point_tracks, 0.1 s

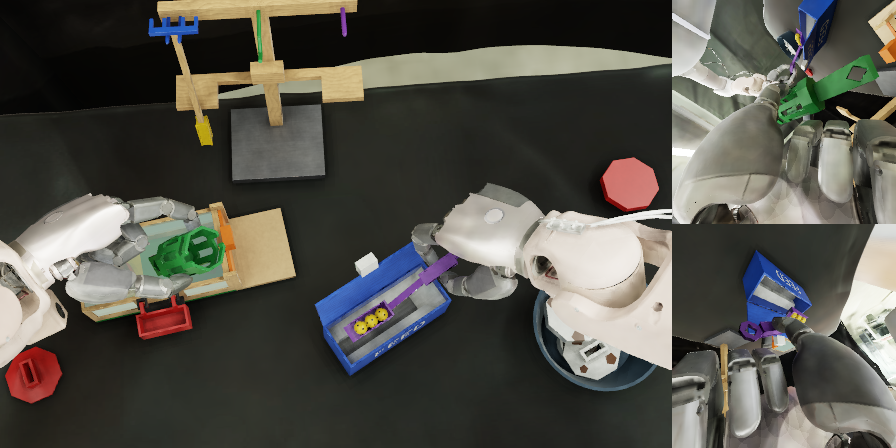R 119 53 935, -26 37 89, 49 84 -21, 10, tips -40 -88 195, -39 -105 194, -22 -78 97, -3 -80 91, 16 -86 80. L -160 36 848, 81 28 52, 12 -94 32, 41, tips -47 72 197, -46 125 198, -25 79 98, -3 80 94, 15 86 83. Camera 1055, 0 -32 -95
0: (480.7, 233.0, 0.828)
1: (431.2, 259.1, 0.938)
2: (444.4, 280.8, 0.932)
3: (-0.040, -0.088, 0.195)
4: (-0.039, -0.105, 0.194)
5: (-0.022, -0.078, 0.097)
6: (-0.003, -0.080, 0.091)
7: (0.016, -0.086, 0.080)
10: (74.0, 226.1, 0.786)
11: (190.2, 230.4, 0.858)
12: (179.8, 285.5, 0.838)
13: (-0.047, 0.072, 0.197)
14: (-0.046, 0.125, 0.198)
15: (-0.025, 0.079, 0.098)
16: (-0.003, 0.080, 0.094)
17: (0.015, 0.086, 0.083)

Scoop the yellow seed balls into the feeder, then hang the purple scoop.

0: (480.2, 229.8, 0.824)
1: (432.7, 260.2, 0.933)
2: (441.8, 274.9, 0.929)
10: (77.6, 230.0, 0.790)
11: (191.9, 240.8, 0.858)
12: (185.2, 279.6, 0.844)
